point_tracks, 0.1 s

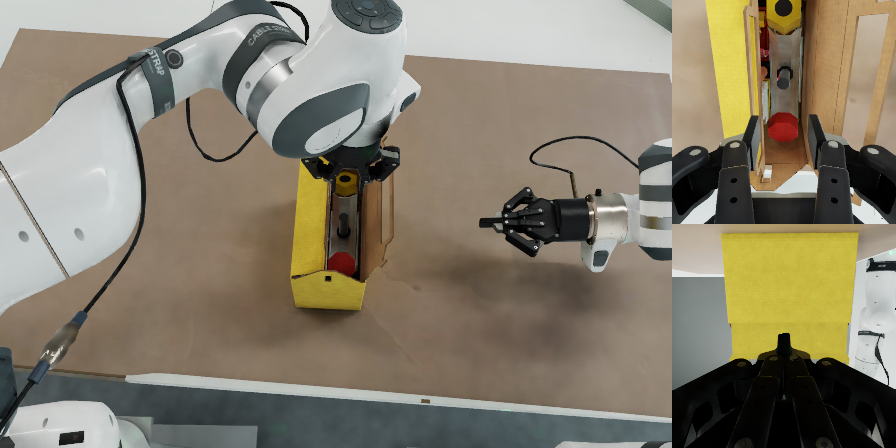R 267 -2 917, -98 3 18, -5 90 -43, 0. L 18 -62 796, -3 41 91, 100 5 1, 40. Camera 965, 2 -43 -90
0: (558.2, 220.5, 0.896)
1: (486.1, 217.7, 0.921)
2: (486.9, 227.8, 0.913)
10: (352.3, 140.7, 0.686)
11: (367.1, 184.6, 0.796)
12: (328.5, 182.8, 0.796)

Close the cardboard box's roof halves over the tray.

0: (558.4, 220.6, 0.896)
1: (486.2, 217.8, 0.921)
2: (487.1, 227.9, 0.913)
10: (377.4, 135.0, 0.679)
11: (390.1, 181.8, 0.788)
12: (351.3, 180.0, 0.788)
